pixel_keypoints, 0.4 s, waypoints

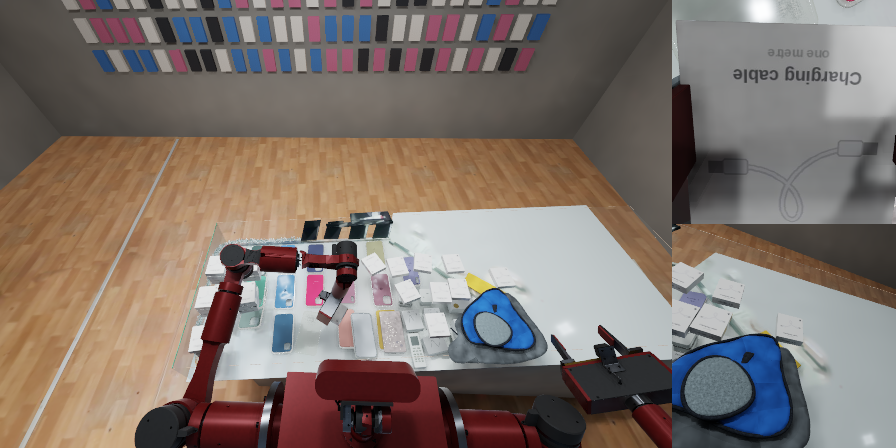R 549 257 659, 4 -43 90, 95 -28 -18, 92. L -19 297 1026, -17 55 82, 49 -67 55, 61. Camera 1017, -2 -65 -76

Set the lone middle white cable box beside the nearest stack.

R786744500717676499767662501 L470604506469613499467640500
